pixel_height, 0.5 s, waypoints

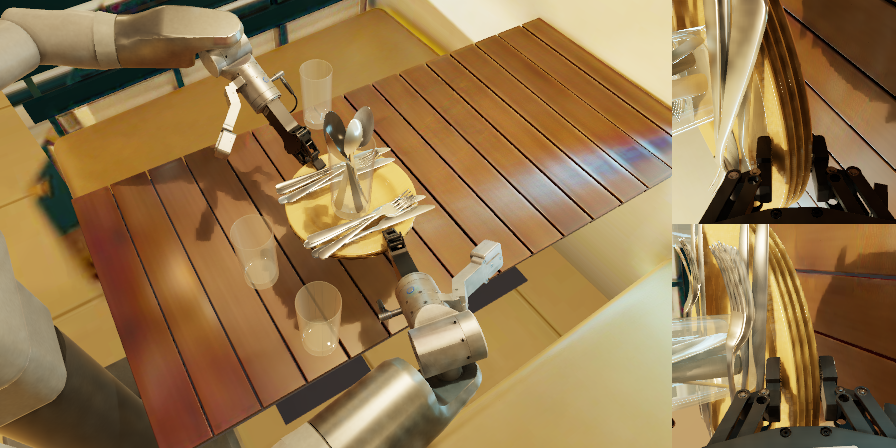R 96 676 436, -14 47 87, 30 86 -42, 21. L -33 679 606, 62 52 -59, -32 85 42, 21. Camera 847, 1 82 57, 100 -1 0

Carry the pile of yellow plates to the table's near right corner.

R339297211500485500479 L247210213499486499479
